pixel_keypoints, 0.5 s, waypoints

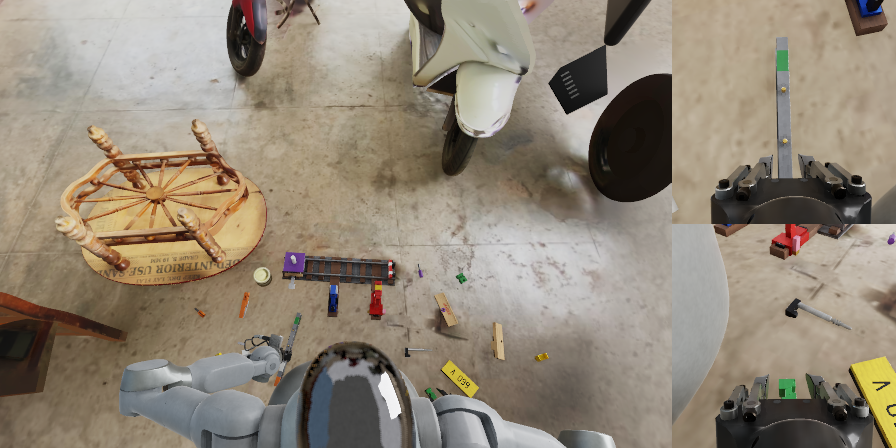R 373 646 1320, -37 -17 91, 85 -47 25, 41. L -204 511 1397, 8 23 97, 96 22 -14, 28. Camera 1541, -1 -47 -88

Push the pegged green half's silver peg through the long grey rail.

R624803497598775498608764496 L443694500456690500445686500
